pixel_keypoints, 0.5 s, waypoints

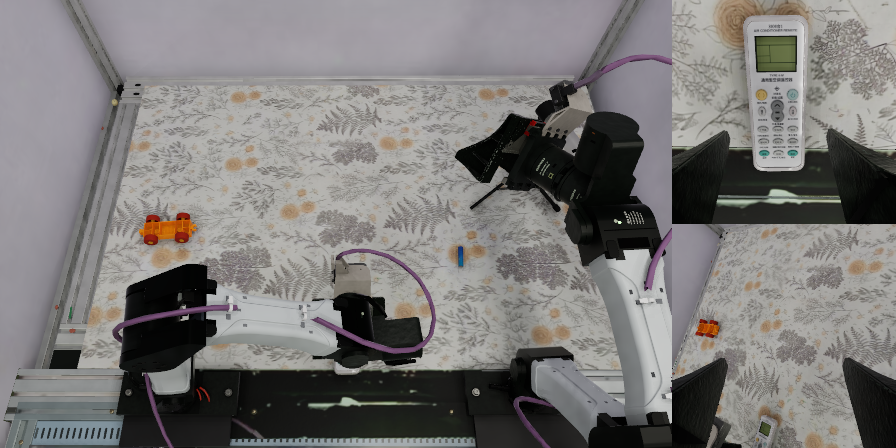R 225 -106 799, -51 -55 66, 80 -1 60, 85. L 20 206 934, -2 -3 100, 100 -2 2, 70. Camera 976, -1 -48 -88

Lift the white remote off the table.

R706457500 L513709530533679526487681527
